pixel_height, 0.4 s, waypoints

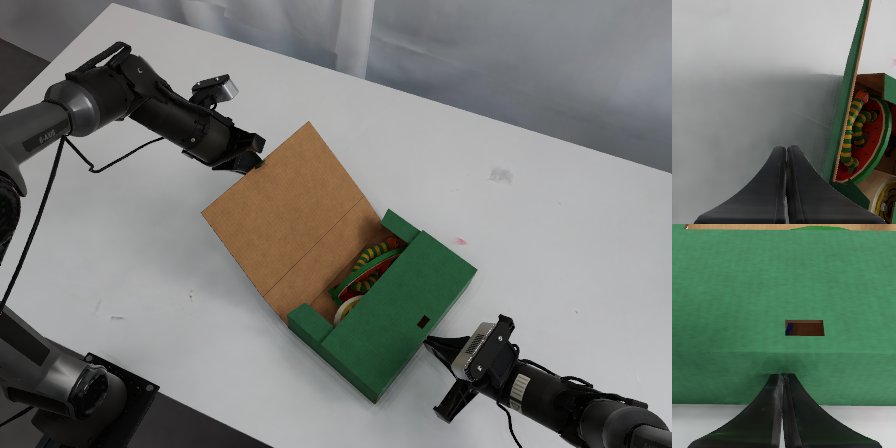R 139 685 190, -64 55 53, 65 2 76, 0. L -119 593 432, 60 80 4, 75 -55 -37, 0. Camera 732, 0 87 49, 100 0 0

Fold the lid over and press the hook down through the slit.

R436340053503501500500 L286186171497502499500
